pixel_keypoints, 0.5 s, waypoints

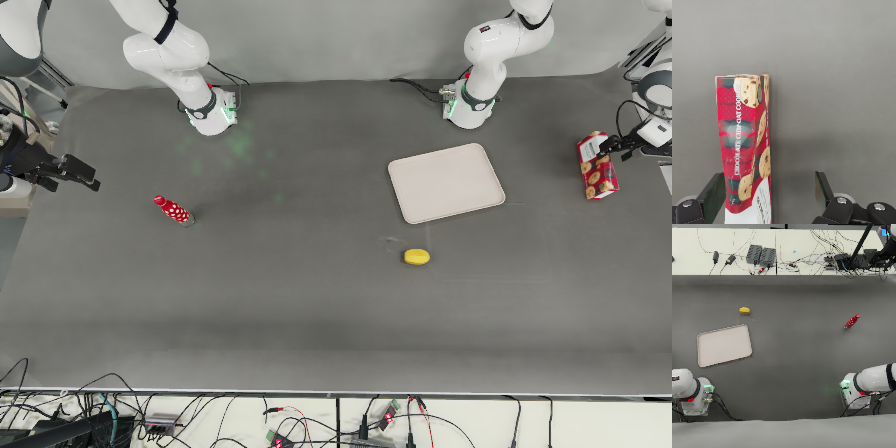R 898 -218 994, 4 31 95, -99 -8 7, 73. Camera 1043, -4 -34 -94

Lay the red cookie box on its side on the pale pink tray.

R802369554787403547755400548
